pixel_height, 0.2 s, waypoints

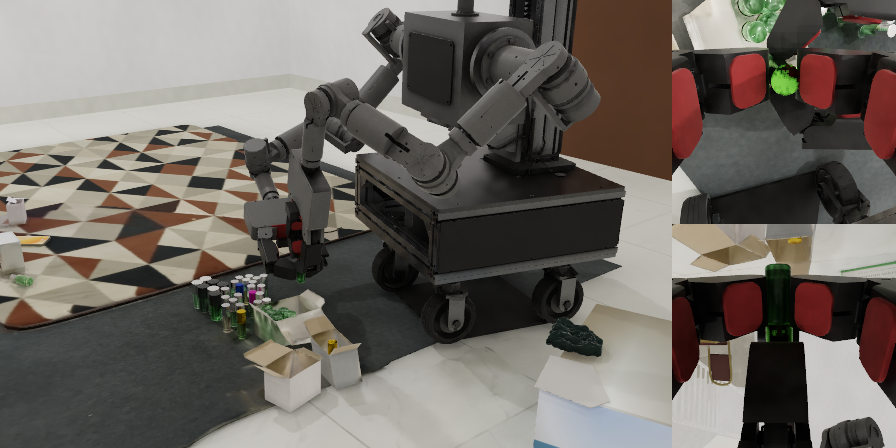R -80 757 1709, 32 34 -89, 94 -1 34, 2. L -88 729 1717, -11 94 32, -27 -34 90, 3. Camera 947, 0 34 94, 100 0 0

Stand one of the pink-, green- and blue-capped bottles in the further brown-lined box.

R304276187501500500498 L300263217500500500497
